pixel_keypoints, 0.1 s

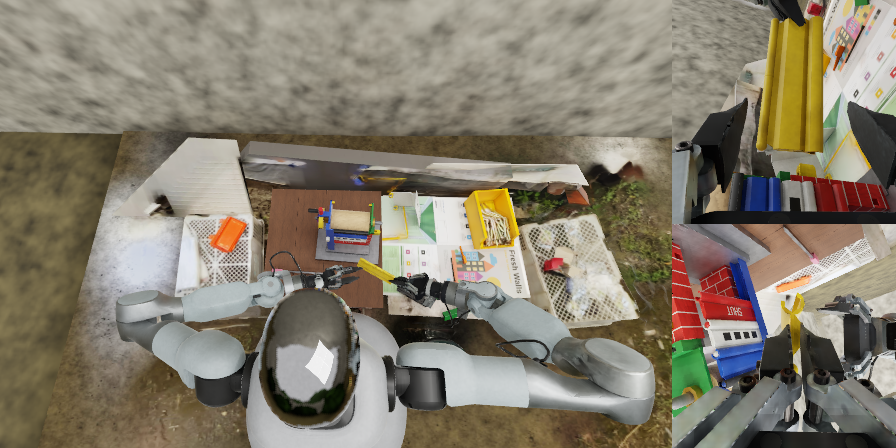R 183 185 1121, -82 -11 56, -48 67 -57, 6. L 73 163 1122, 96 -18 20, -6 58 81, 63. Camera 1337, 0 -33 -94

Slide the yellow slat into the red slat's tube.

R591591509557578505555584510 L487586499521584503523564496
